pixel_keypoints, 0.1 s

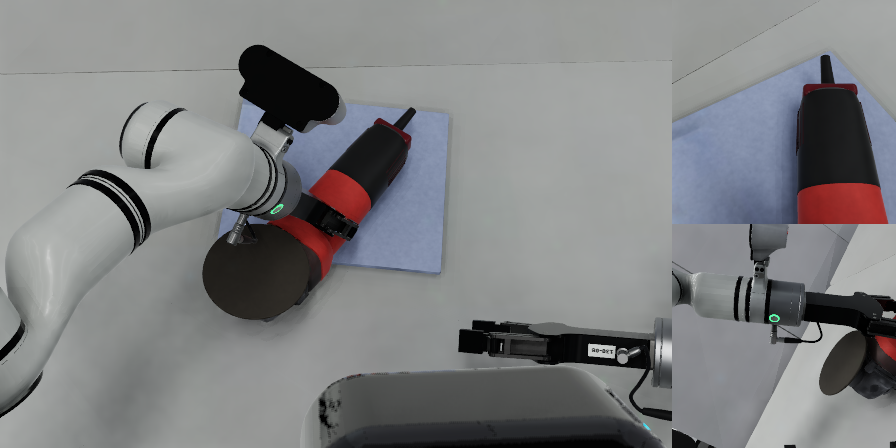R 123 95 828, -96 -5 28, 29 -1 96, 63. L -17 -14 1001, 29 12 95, 80 52 -31, 63. Camera 922, 0 -50 -87

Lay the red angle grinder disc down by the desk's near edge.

L443456504513512504453454503
